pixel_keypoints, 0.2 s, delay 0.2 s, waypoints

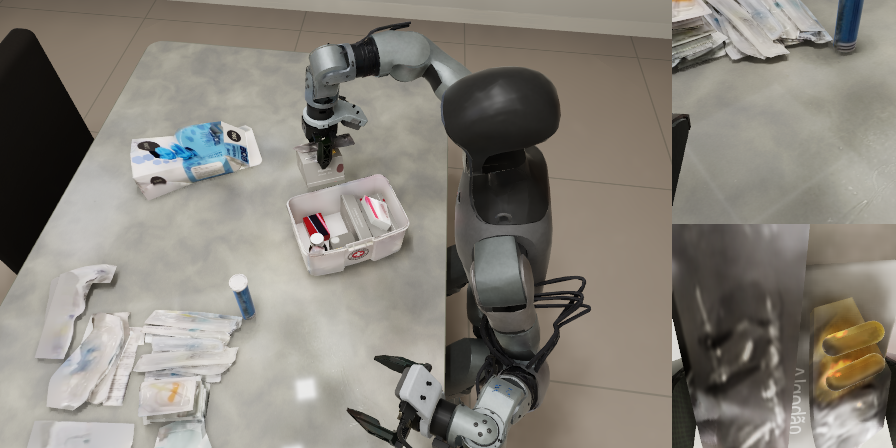R -35 -139 1000, -5 63 77, 30 75 -59, 54. L 47 236 731, -84 -23 50, 50 -70 51, 82. Camera 908, 0 -57 -82

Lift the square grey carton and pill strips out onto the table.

R485316518479370515488403521
